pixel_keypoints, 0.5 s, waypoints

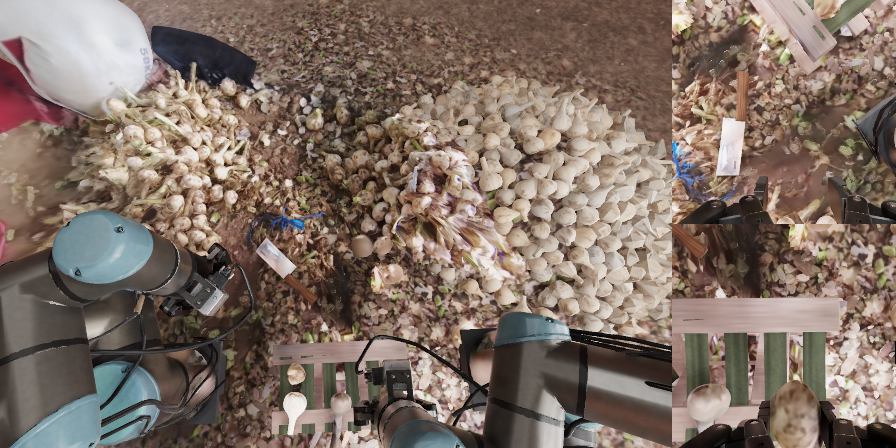R 100 342 595, 2 33 94, 100 -4 -1, 42. L -240 122 617, 2 33 94, -59 77 -26, 53. Camera 893, -2 -33 -94

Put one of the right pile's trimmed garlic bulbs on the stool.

R565793512548768509559768510 L350576500367613501391572499
